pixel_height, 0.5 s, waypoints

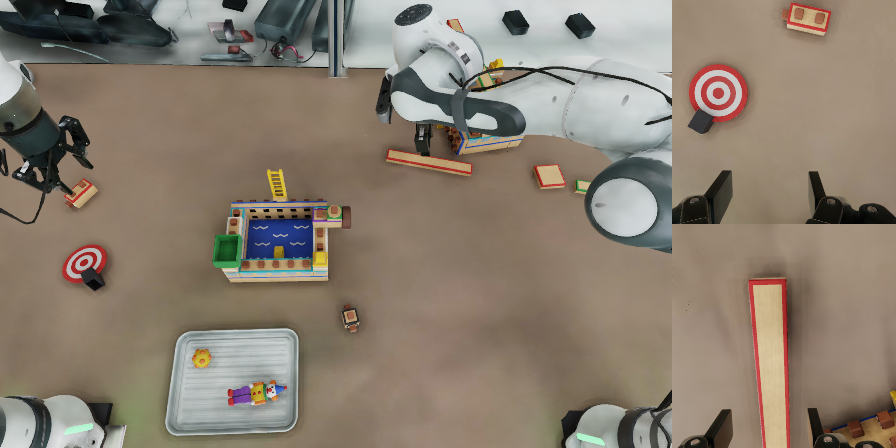R 230 824 645, 26 96 -6, 21 0 98, 57. L -490 662 436, 1 100 -1, 35 0 94, 58. Camera 904, 0 89 45, 100 -1 0

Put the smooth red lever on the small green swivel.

R429159020500500500501 L076177241500500500499
